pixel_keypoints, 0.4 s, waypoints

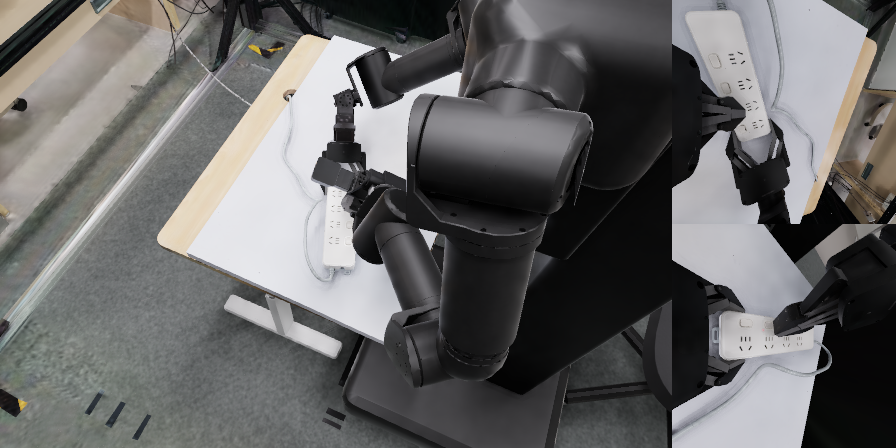R 16 -74 1155, -3 97 25, -100 -4 3, 71. L 28 -47 1084, -30 8 95, 33 -93 18, 0. Camera 976, -1 -51 -86

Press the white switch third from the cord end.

R508377500523454500491452500 L531464518513468516510481516
